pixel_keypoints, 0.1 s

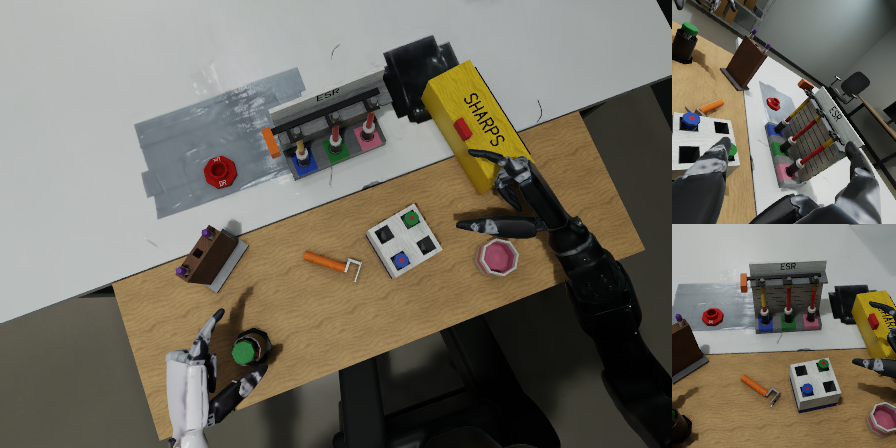R 186 -44 663, -98 -7 20, -3 -87 -49, 95, tips 4 71 181, 3 183 188, -8 97 125, -27 96 127, -46 99 126. L -132 168 664, 78 -56 29, -44 -81 -38, 95, tips 36 70 157, 37 185 163, 38 104 105, 57 107 99, 74 111 95. Camera 841, 0 -16 -99

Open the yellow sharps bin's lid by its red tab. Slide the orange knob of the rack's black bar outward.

R723463499630490492635418521t500510500i501485505 L332756496391639506422704488t501507501i501489503
